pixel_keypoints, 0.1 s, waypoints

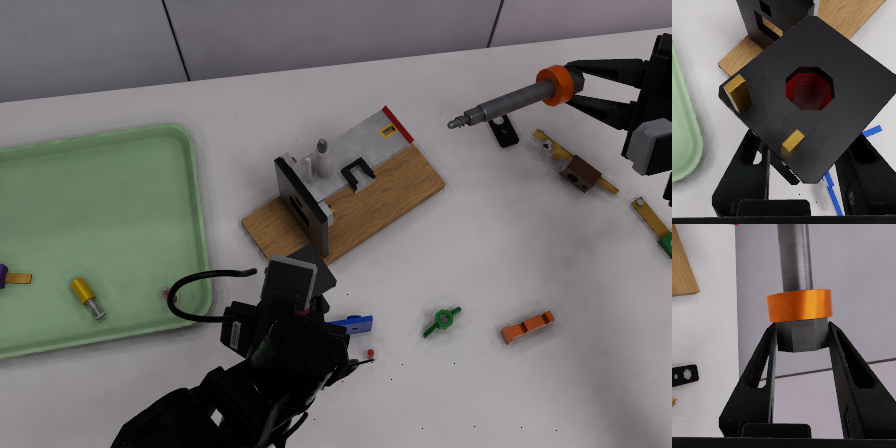R 240 -143 790, -91 -28 30, 4 -78 -62, 31. L -40 73 810, 14 -57 81, 97 23 -1, 32. Camera 912, 0 -36 -93

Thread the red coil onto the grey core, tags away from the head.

R860328500736300489741273513 L421786507444647504425645503
